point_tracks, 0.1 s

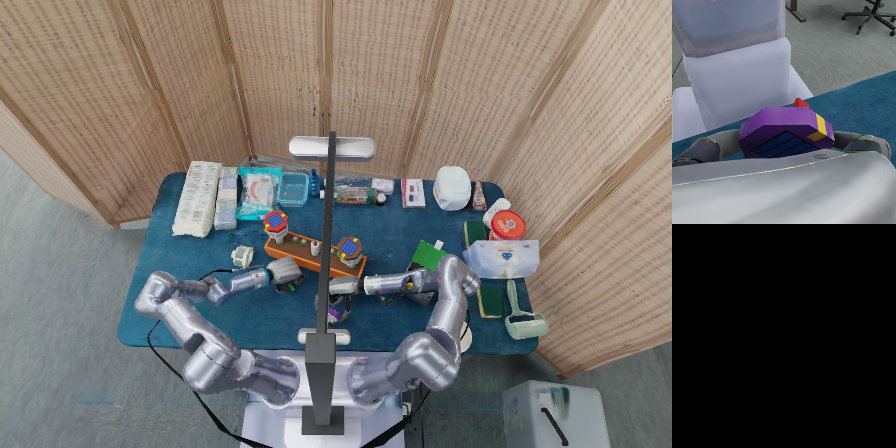R -17 287 1298, -37 93 0, -91 -36 19, 73, tips -16 84 134, -22 149 134, -28 82 85, -45 82 78, -63 85 72. L -155 215 1402, 14 68 72, 81 -50 31, 29, tips -4 91 121, 14 122 147, 16 84 79, 34 89 74, 51 88 66. Camera 1331, 3 -52 -85
0: (344.3, 278.6, 1.297)
1: (343.9, 319.2, 1.289)
2: (317.4, 307.6, 1.306)
3: (-0.016, 0.084, 0.134)
4: (-0.022, 0.149, 0.134)
5: (-0.028, 0.082, 0.085)
6: (-0.045, 0.082, 0.078)
7: (-0.063, 0.085, 0.072)
10: (283.3, 264.9, 1.315)
11: (297.2, 282.1, 1.410)
12: (285.2, 289.8, 1.394)
13: (-0.004, 0.091, 0.121)
14: (0.014, 0.122, 0.147)
15: (0.016, 0.084, 0.079)
16: (0.034, 0.089, 0.074)
17: (0.051, 0.088, 0.066)

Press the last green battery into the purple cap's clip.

0: (344.3, 278.7, 1.297)
1: (337.4, 316.4, 1.293)
2: (323.8, 310.4, 1.302)
4: (-0.022, 0.148, 0.134)
7: (-0.063, 0.085, 0.073)
10: (283.8, 266.3, 1.320)
11: (297.4, 283.5, 1.414)
12: (285.9, 290.8, 1.399)
